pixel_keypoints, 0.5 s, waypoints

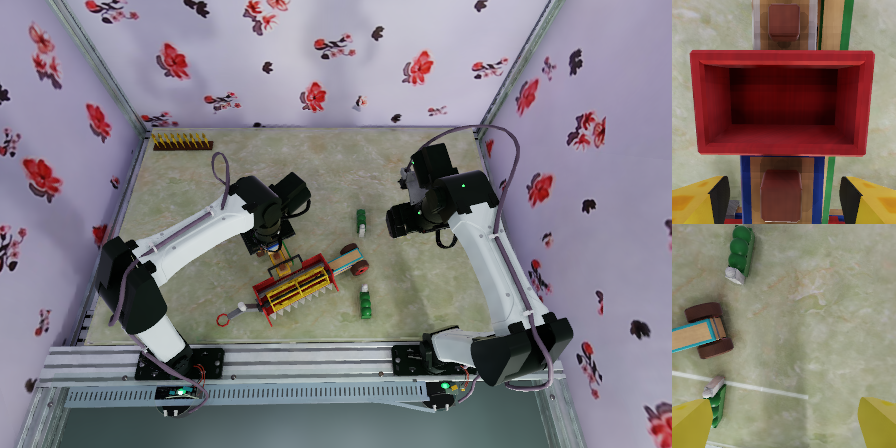R 171 -1 785, -9 20 98, 97 -20 13, 75. L -164 35 856, -15 28 95, 87 -42 26, 57. Camera 912, 2 -48 -88

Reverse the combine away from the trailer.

R596480500555505499597493500 L430500512445510509418529512
